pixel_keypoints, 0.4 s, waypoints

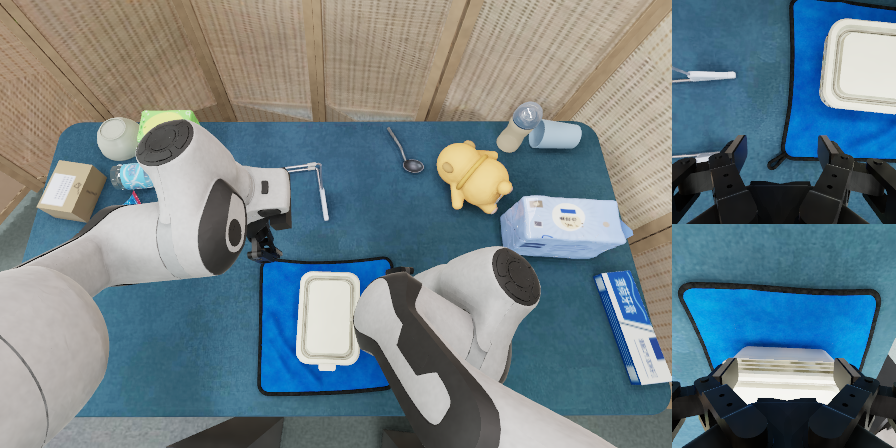R 89 169 717, -35 34 87, 2 93 -36, 85. L -114 20 723, 23 34 91, 7 93 -36, 63. Camera 849, 0 -36 -93

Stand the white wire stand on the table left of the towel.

R581620500546593500549679500 L430377499446454506443406499
